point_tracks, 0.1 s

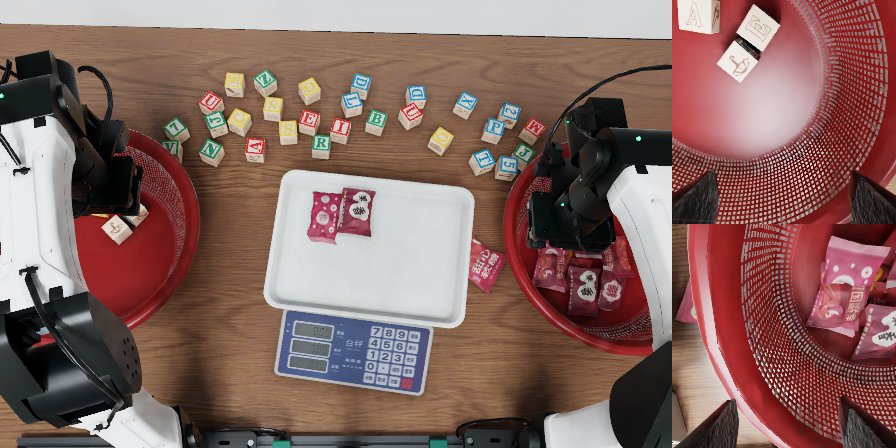R 301 24 809, -2 39 92, 100 6 0, 48. L -303 -22 773, -3 36 93, 100 0 4, 62. Camera 913, 4 -35 -94
0: (584.1, 206.2, 0.698)
1: (524.3, 239.8, 0.809)
2: (572.3, 242.8, 0.809)
10: (77.3, 168.2, 0.661)
11: (142.5, 207.9, 0.775)
12: (81.0, 207.7, 0.772)

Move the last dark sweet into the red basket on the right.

0: (518.0, 190.9, 0.694)
1: (465.6, 222.9, 0.806)
2: (514.3, 229.3, 0.805)
10: (77.3, 168.3, 0.661)
11: (142.5, 207.9, 0.775)
12: (81.0, 207.7, 0.772)
